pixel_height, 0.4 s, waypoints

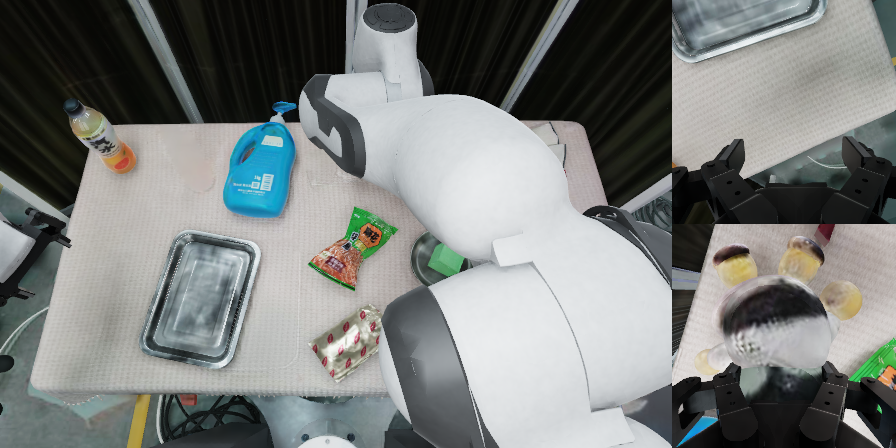R 69 752 457, -1 100 0, 42 0 -91, 58. L -467 680 187, 0 100 0, -44 0 -90, 85. Camera 849, 1 93 36, 100 -1 0

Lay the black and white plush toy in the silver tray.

R312189142501449499460 L046267169500500500501
